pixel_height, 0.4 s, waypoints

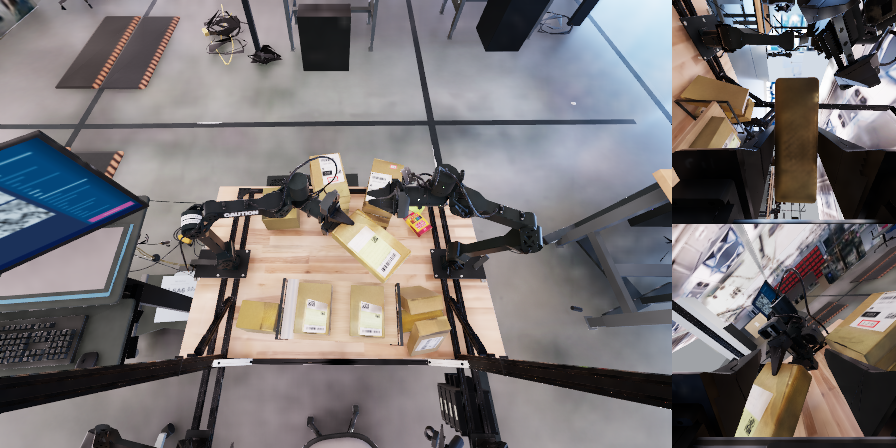R 99 604 370, -99 10 5, 10 64 76, 74. L 37 666 308, 87 3 -50, 4 -100 1, 40. Camera 1051, -1 90 43, 100 1 0

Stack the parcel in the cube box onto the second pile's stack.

R381210424458478501501 L350227386500500500482
